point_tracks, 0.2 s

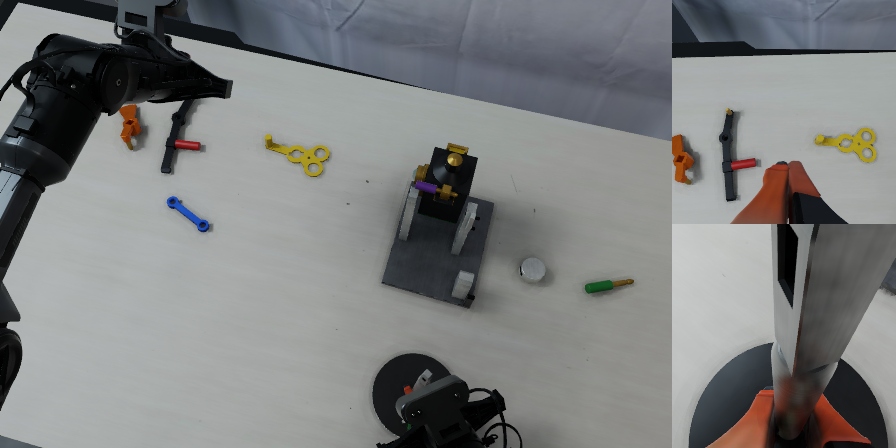R 107 220 843, -30 -36 88, 92 -36 17, 15. L -183 -183 778, 17 -22 96, 96 25 -11, 0. Camera 895, 0 -42 -91
0: (461.4, 454.0, 0.737)
1: (406.0, 397.5, 0.840)
2: (429.9, 386.8, 0.846)
10: (138.0, 71.4, 0.662)
11: (191.7, 74.0, 0.777)
12: (176.2, 70.2, 0.779)

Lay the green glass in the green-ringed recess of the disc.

0: (461.3, 453.9, 0.737)
1: (411.1, 395.1, 0.841)
2: (424.8, 389.0, 0.845)
10: (139.1, 71.8, 0.664)
11: (193.0, 74.8, 0.779)
12: (177.5, 70.9, 0.781)
